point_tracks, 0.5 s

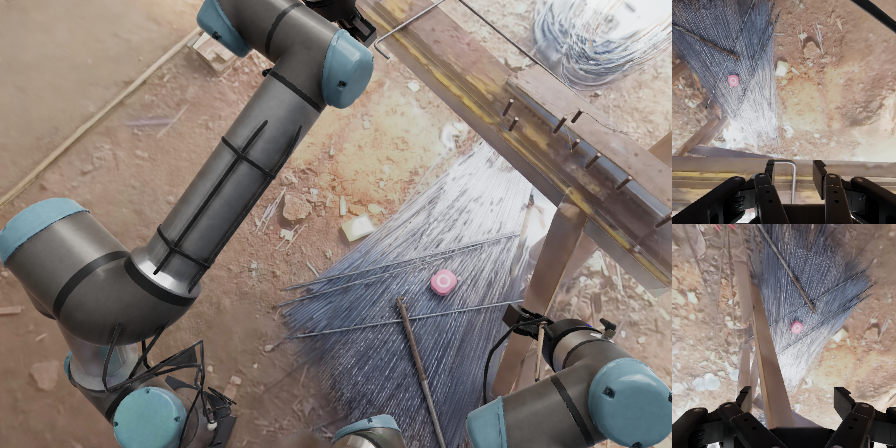R 325 152 785, 14 -7 99, -93 -36 10, 88. L 34 -320 854, 32 10 94, -64 -71 30, 45. Camera 1488, 0 -38 -92
0: (570.9, 346.3, 0.666)
1: (580.1, 335.7, 0.779)
2: (512.7, 309.1, 0.790)
10: (332.6, -3.0, 0.741)
11: (343.5, 22.8, 0.864)
12: (368.9, 45.7, 0.845)

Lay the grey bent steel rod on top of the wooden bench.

10: (329.1, -2.1, 0.739)
11: (340.7, 23.5, 0.861)
12: (366.0, 46.5, 0.842)
